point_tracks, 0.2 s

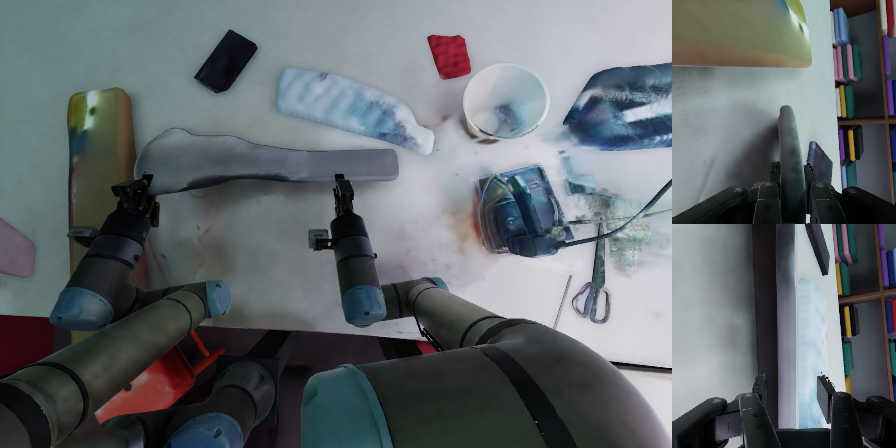R 8 -95 628, -14 -81 57, 5 -58 -82, 46. L -434 -97 599, -8 -80 59, 6 -59 -80, 20. Camera 692, -2 -12 -99
0: (347.4, 225.1, 0.560)
1: (338.3, 194.1, 0.655)
2: (340.0, 175.3, 0.601)
10: (130.0, 224.0, 0.528)
11: (145.5, 176.3, 0.583)
12: (154.4, 188.6, 0.615)

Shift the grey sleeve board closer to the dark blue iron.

0: (345.4, 216.3, 0.576)
1: (336.8, 187.3, 0.671)
2: (338.3, 168.3, 0.617)
10: (129.9, 223.9, 0.528)
11: (147.8, 179.4, 0.591)
12: (152.3, 185.6, 0.607)
